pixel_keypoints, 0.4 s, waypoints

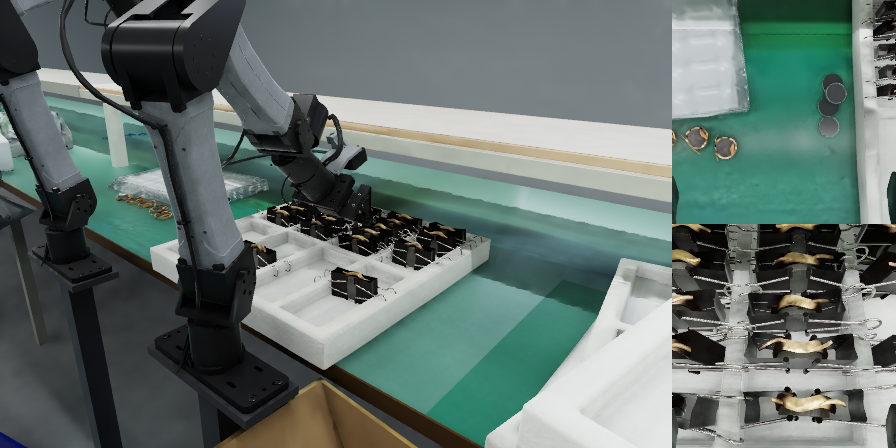R 17 -20 886, 48 47 74, 75 21 -62, 98. L -338 -297 1019, 34 70 63, 75 21 -63, 98. Camera 400, 0 -94 -35

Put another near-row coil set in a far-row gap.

R369452425392493439442514438 L305205500354288500324286500
